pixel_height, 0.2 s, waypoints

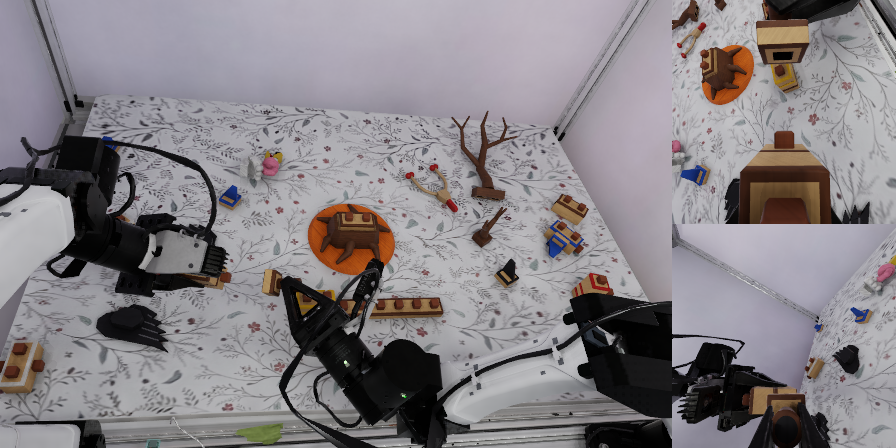R 23 538 327, -64 -10 76, 29 88 37, 17. L -104 558 350, 67 71 21, -11 38 -92, 31. Camera 699, 12 77 63, 99 -15 0

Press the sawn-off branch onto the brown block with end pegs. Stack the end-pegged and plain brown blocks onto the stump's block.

R283291157497503507486 L201276142497502495487
